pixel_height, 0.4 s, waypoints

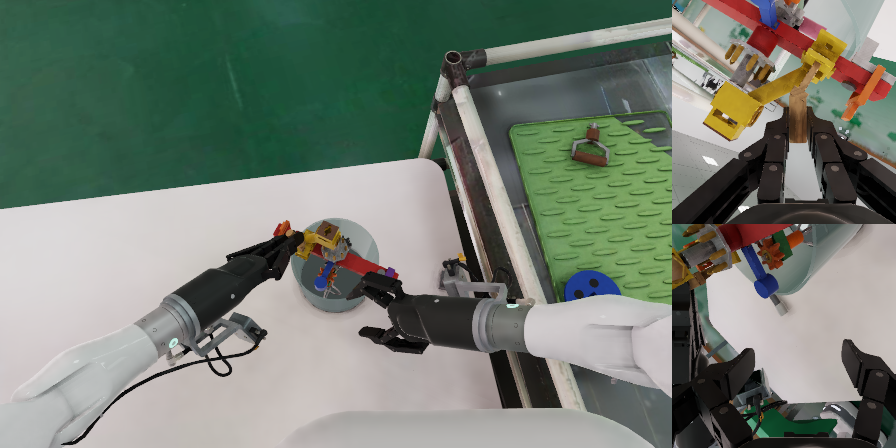R 33 850 212, -71 66 24, 40 66 -64, 70. L -70 841 339, 61 43 67, -77 53 36, 13. Camera 1037, 0 92 40, 100 0 0

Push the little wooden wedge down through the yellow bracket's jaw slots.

R357314188500500500501 L295240188500500500487
